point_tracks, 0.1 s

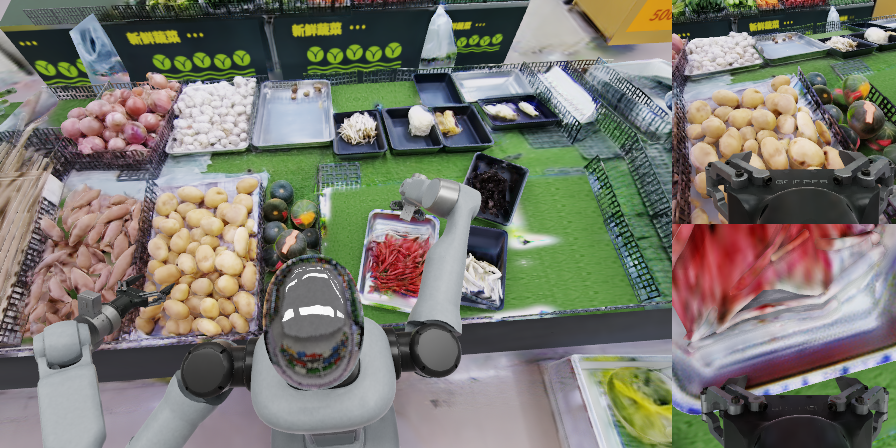R 294 -35 1481, 7 25 96, -91 -39 17, 102. L -518 159 1027, 24 -36 90, 96 23 -16, 102. Camera 1237, -1 -53 -85
0: (409.3, 207.2, 1.365)
1: (419.2, 221.3, 1.471)
2: (392.1, 210.3, 1.491)
10: (127.6, 301.2, 0.919)
11: (177.7, 283.7, 1.017)
12: (141.3, 273.2, 1.037)

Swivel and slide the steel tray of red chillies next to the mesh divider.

0: (409.3, 208.6, 1.363)
1: (419.2, 222.6, 1.469)
2: (392.0, 211.6, 1.489)
